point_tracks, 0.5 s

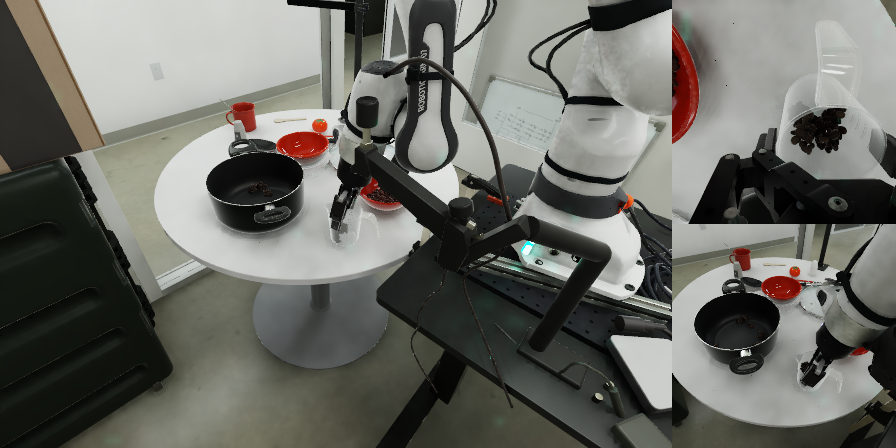R 16 -17 823, -19 71 68, -38 59 -71, 81. Camera 597, 0 -76 -65
0: (354.3, 174.9, 0.741)
1: (350.5, 204.4, 0.859)
2: (334.4, 229.7, 0.787)

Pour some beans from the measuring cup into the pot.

0: (352.6, 174.7, 0.749)
1: (345.8, 207.7, 0.854)
2: (336.3, 223.1, 0.811)
